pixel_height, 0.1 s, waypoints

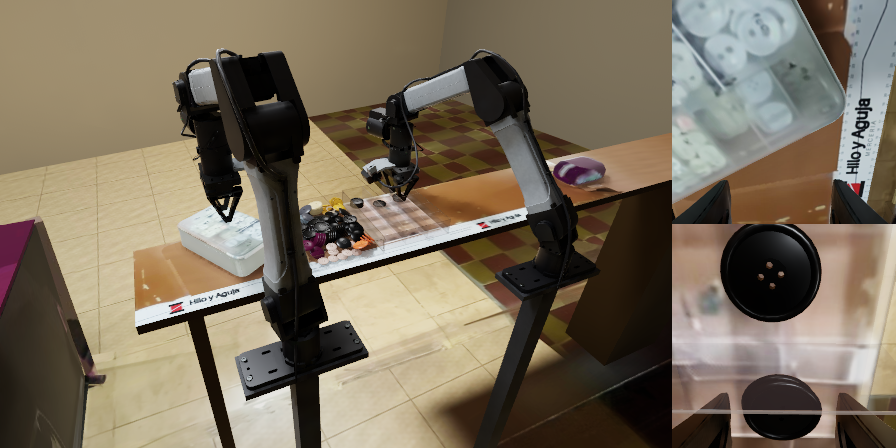R 167 552 999, 1 100 -2, -39 2 92, 50. L -224 436 719, 0 100 -1, 39 -1 -92, 47. Camera 578, 0 55 84, 100 0 0

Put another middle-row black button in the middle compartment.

R397185048500499500501 L225210141500499501501
